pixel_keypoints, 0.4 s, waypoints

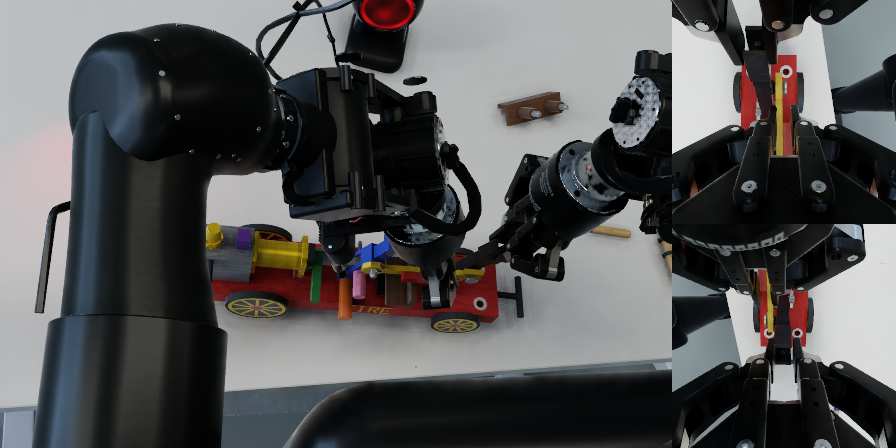R 177 23 819, -30 39 87, 2 -91 42, 18. L 121 56 848, 28 42 86, -2 90 -43, 15. Camera 883, 16 -42 -89

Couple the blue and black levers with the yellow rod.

R731459500668563497664502502 L588511501608611497607547505
